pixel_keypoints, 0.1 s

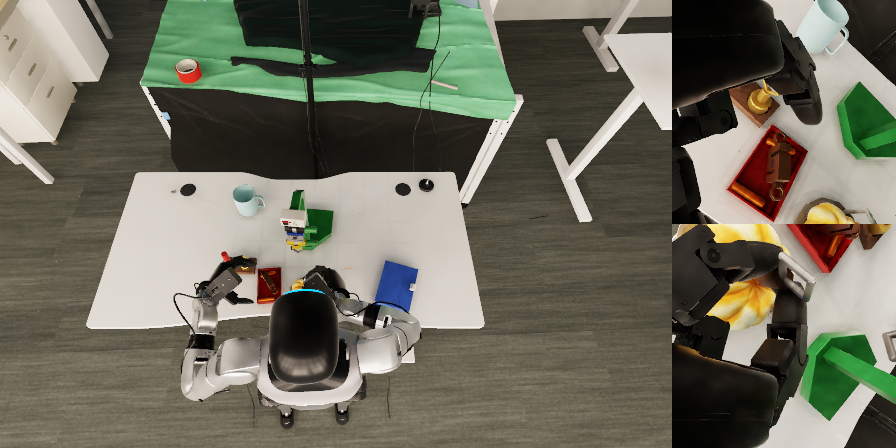R -89 177 1128, -84 17 51, 14 -85 50, 14, tips 4 73 129, 3 95 124, -44 44 62. L -233 161 1073, 76 30 58, 5 86 -51, 92, tips 7 -24 131, 7 -134 134, -33 -36 59. Camera 1157, 0 -50 -86

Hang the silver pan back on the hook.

R508565498472577499473567493 L377571500416616498419557502t500499500i500501500
